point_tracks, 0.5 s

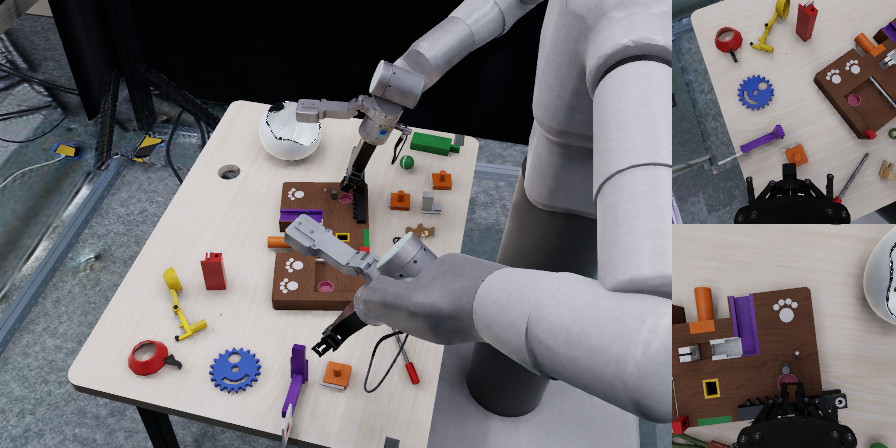R 22 -81 1345, -34 62 71, 12 -72 69, 11. L -8 160 1000, -41 40 82, 57 -59 57, 0. Camera 984, 0 -69 -72
0: (369.5, 140.2, 1.260)
1: (346.0, 188.5, 1.334)
2: (347.8, 177.9, 1.355)
10: (367.3, 308.8, 0.901)
11: (334.7, 328.3, 1.005)
12: (326.9, 337.7, 0.994)

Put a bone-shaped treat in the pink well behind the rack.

0: (370.4, 144.1, 1.261)
1: (347.2, 190.2, 1.339)
2: (348.3, 183.3, 1.353)
10: (367.7, 309.5, 0.899)
11: (334.8, 328.8, 1.003)
12: (327.0, 338.2, 0.992)
